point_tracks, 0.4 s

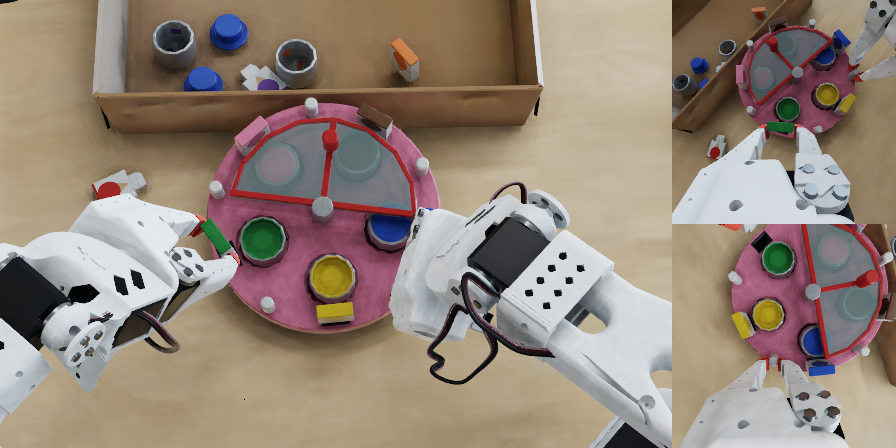R 44 31 708, -25 13 96, 32 -93 21, 8. L -72 14 672, 41 -16 90, 65 74 -17, 21. Camera 700, 1 -42 -91
0: (481.2, 253.6, 0.593)
1: (401.1, 296.1, 0.705)
2: (414.9, 253.6, 0.711)
10: (85.0, 292.4, 0.565)
11: (234.2, 275.3, 0.669)
12: (188.9, 221.9, 0.676)

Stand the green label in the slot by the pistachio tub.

0: (485.0, 252.2, 0.594)
1: (406.1, 288.8, 0.707)
2: (416.1, 258.0, 0.711)
10: (105.3, 311.3, 0.587)
11: (239.0, 290.7, 0.693)
12: (210.2, 249.1, 0.697)
